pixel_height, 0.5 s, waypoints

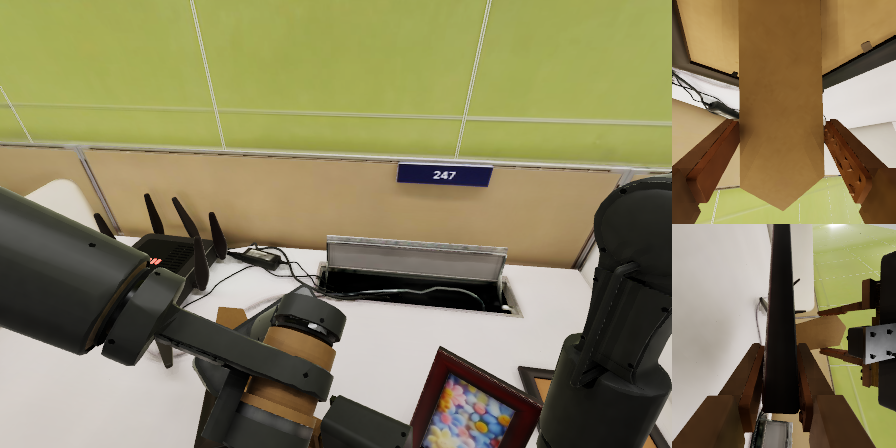R -58 449 194, -85 16 49, -7 -98 19, 14. L -142 405 284, -44 77 47, -72 1 -69, 47. Base. Camera 597, -1 57 82, 100 1 0

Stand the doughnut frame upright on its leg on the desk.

R296424146500500500489 L243343192500499499521 B500500500
